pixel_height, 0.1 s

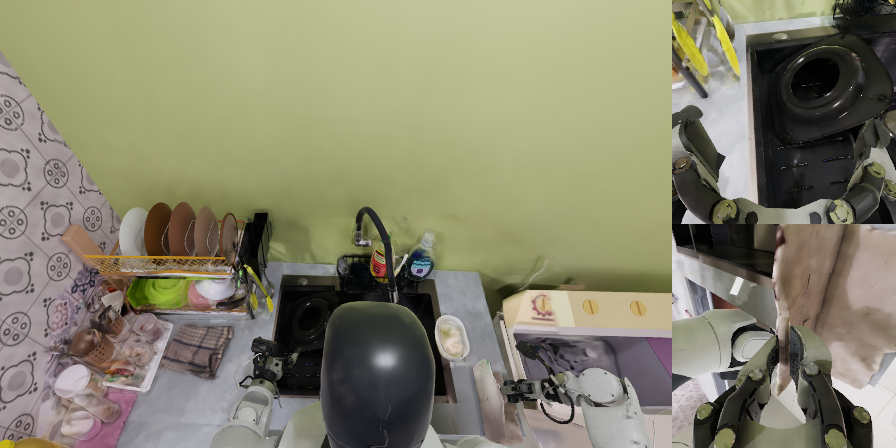R 469 1055 302, -67 71 20, 74 67 8, 9. L -198 1069 452, 18 25 95, 98 2 -19, 120. Camera 1177, -1 74 67, 100 2 0

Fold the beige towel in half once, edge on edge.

R512392109499501506491
